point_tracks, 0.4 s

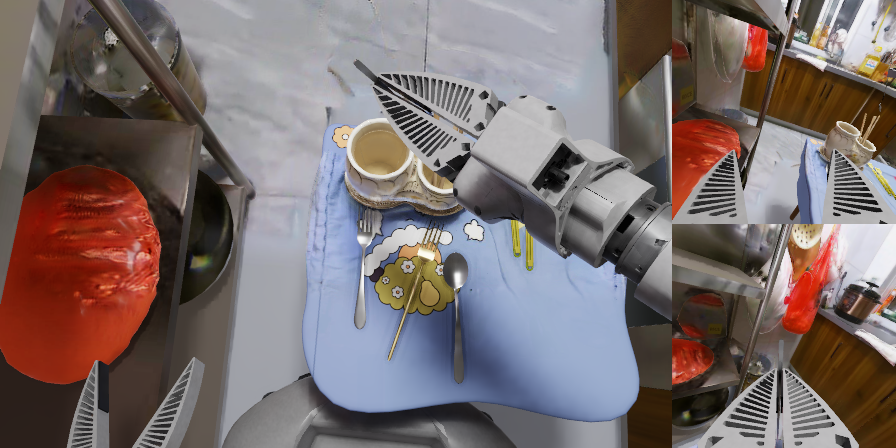R 49 -125 521, -65 -54 53, 55 -82 -17, 4. L -211 163 623, 12 -81 57, 93 -11 -35, 119. Camera 857, -7 -22 -97
0: (492.2, 150.0, 0.457)
1: (381.8, 100.3, 0.523)
2: (396.3, 78.0, 0.519)
10: (108.2, 486.6, 0.554)
11: (199.0, 369.0, 0.599)
12: (97.5, 371.1, 0.647)

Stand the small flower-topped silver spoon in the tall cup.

0: (481.2, 158.1, 0.505)
1: (380.0, 94.8, 0.552)
2: (394.0, 80.3, 0.553)
